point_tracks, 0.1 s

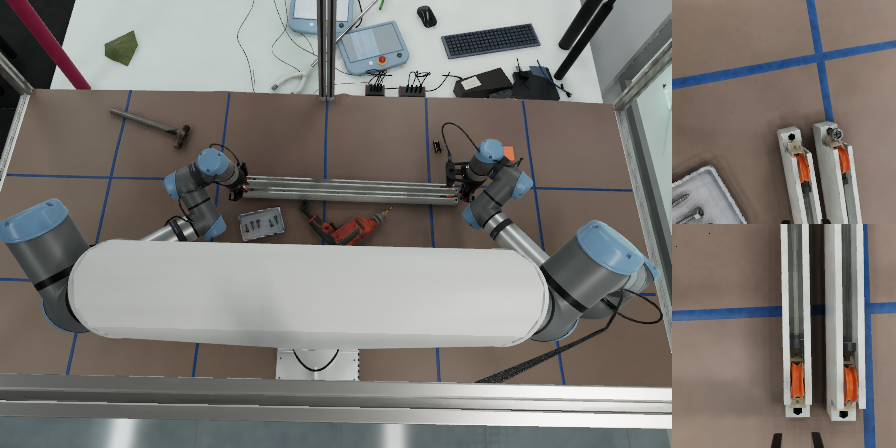R 455 -106 1683, -2 36 93, 3 -93 36, 22. L -318 -129 1629, 11 16 98, 21 -97 13, 24. Camera 1598, 2 -36 -93
0: (472.4, 179.3, 1.571)
1: (463.2, 199.7, 1.675)
2: (462.5, 189.1, 1.691)
10: (233.1, 178.3, 1.512)
11: (246.0, 180.9, 1.632)
12: (243.0, 193.1, 1.626)

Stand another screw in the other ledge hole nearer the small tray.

0: (472.4, 179.3, 1.571)
1: (463.2, 199.7, 1.675)
2: (462.5, 189.0, 1.690)
10: (251.9, 199.5, 1.554)
11: (256.4, 197.1, 1.675)
12: (250.8, 208.0, 1.671)
